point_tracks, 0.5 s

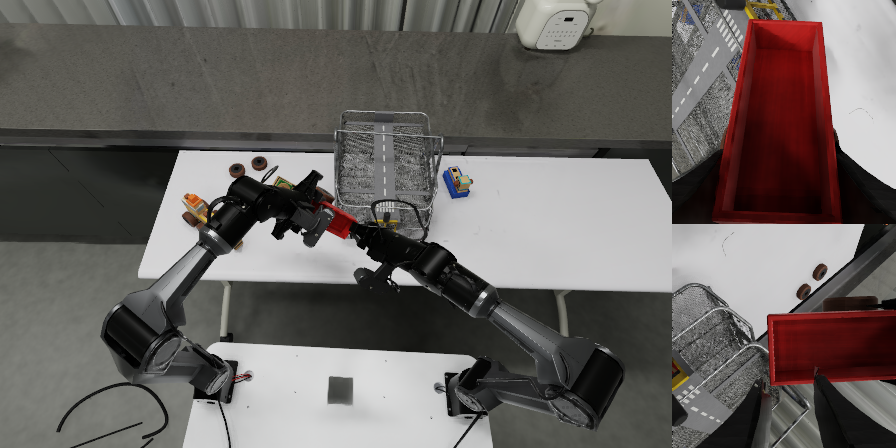R 55 18 780, -49 -25 83, -74 -38 -56, 24. L -50 -34 787, 39 3 92, -56 80 21, 52. Camera 938, -1 -53 -85
0: (397.0, 250.0, 0.680)
1: (368.6, 236.2, 0.792)
2: (354.2, 228.7, 0.767)
10: (284.4, 203.9, 0.677)
11: (304.2, 221.9, 0.795)
12: (322.2, 194.9, 0.780)

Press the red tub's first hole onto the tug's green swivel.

0: (395.6, 249.4, 0.687)
1: (368.5, 236.6, 0.800)
2: (354.4, 229.4, 0.778)
10: (283.7, 203.8, 0.675)
11: (305.8, 218.7, 0.791)
12: (320.3, 196.8, 0.779)
